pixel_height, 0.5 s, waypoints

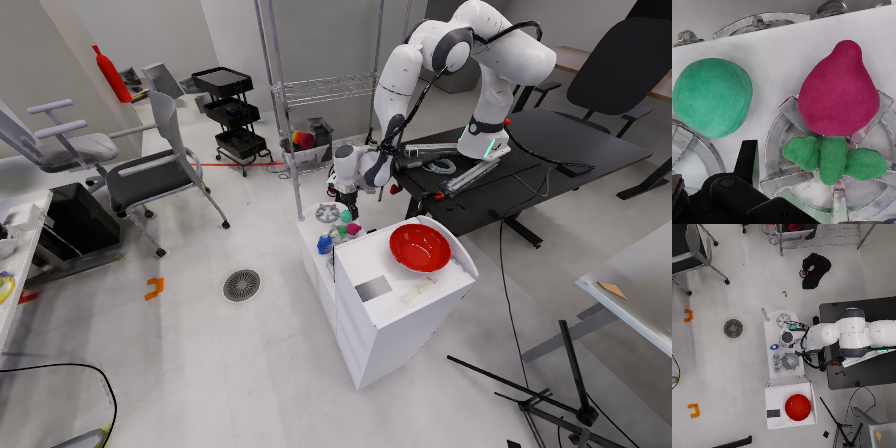R 71 806 815, 13 99 10, 26 6 -96, 86. Camera 951, 0 73 68, 100 0 0

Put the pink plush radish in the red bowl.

R351217128496498500501
